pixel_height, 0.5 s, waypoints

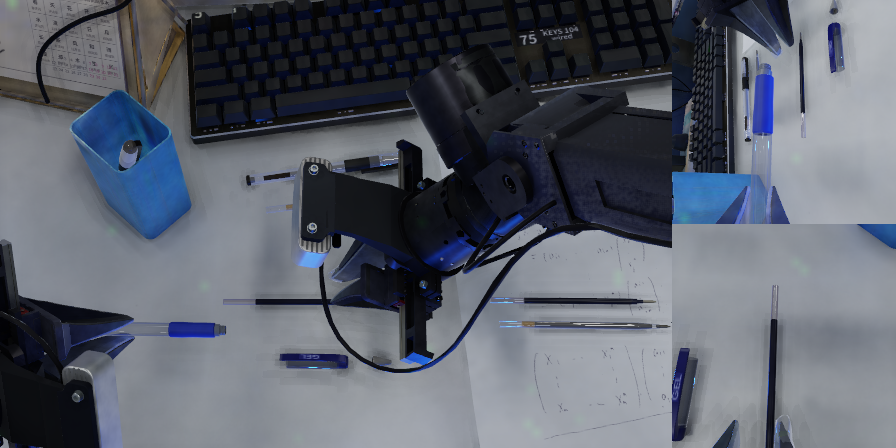R -30 679 358, -66 75 0, 2 1 100, 18. L -186 618 295, 68 47 56, -3 78 -62, 9. Camera 715, -5 85 52, 100 6 0

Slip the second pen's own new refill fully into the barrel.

R325284033502501501501 L115332098500500500491
